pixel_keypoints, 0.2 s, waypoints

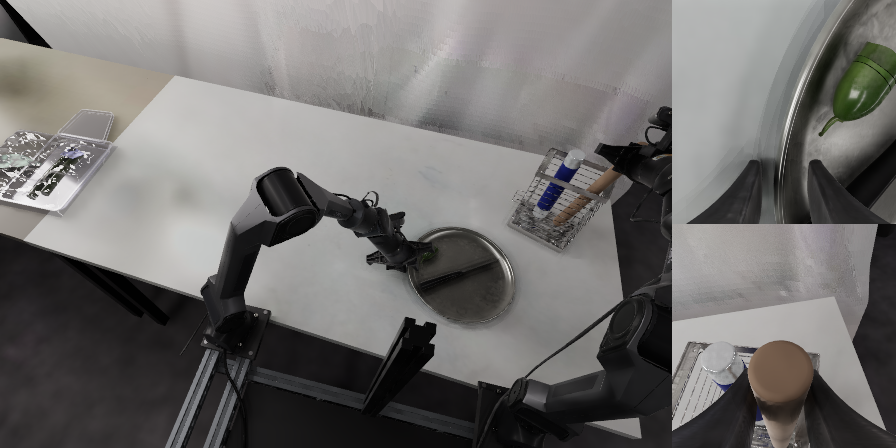R 574 -127 706, 33 -32 89, 89 41 -19, 26. L 184 104 909, 50 49 71, 86 -23 -45, 25. Camera 833, 1 -55 -83

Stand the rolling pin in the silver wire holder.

R810430526779406517790411524 L553532504579562506565566501
